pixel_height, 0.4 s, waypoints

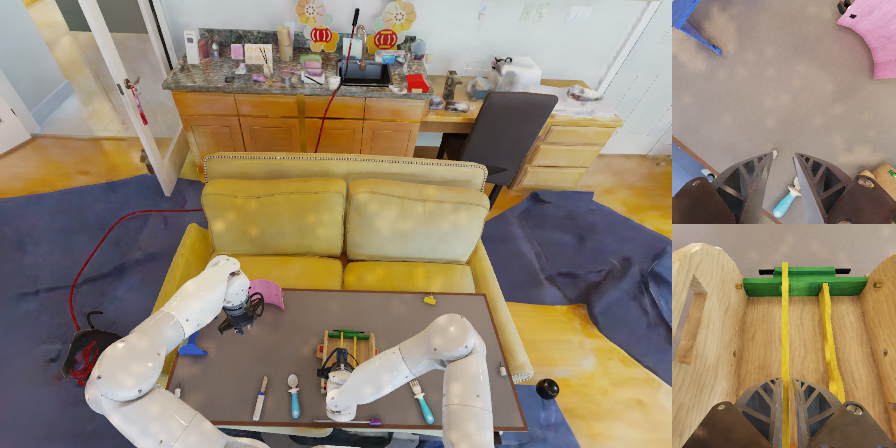R 50 1177 420, 3 84 54, 100 0 -6, 6. L -249 1042 488, 0 100 -1, 72 1 70, 17. Camera 1451, 2 74 67, 100 -3 0

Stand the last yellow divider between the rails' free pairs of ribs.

R340369270500500500494 L247330409500500500499
